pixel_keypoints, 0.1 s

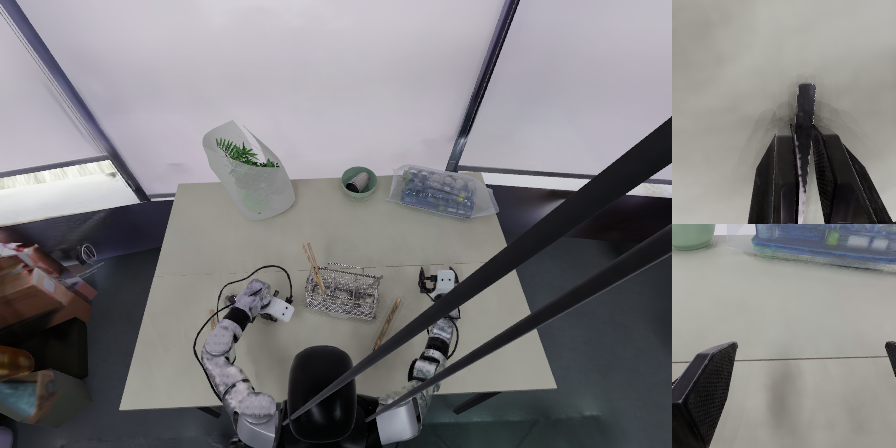R 311 145 1161, 4 -66 75, 100 0 -5, 82. L -206 281 1133, 0 58 82, -37 76 -54, 10. Camera 1108, 0 -56 -83

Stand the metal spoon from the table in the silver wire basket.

R606616500 L426610496432637501434628496
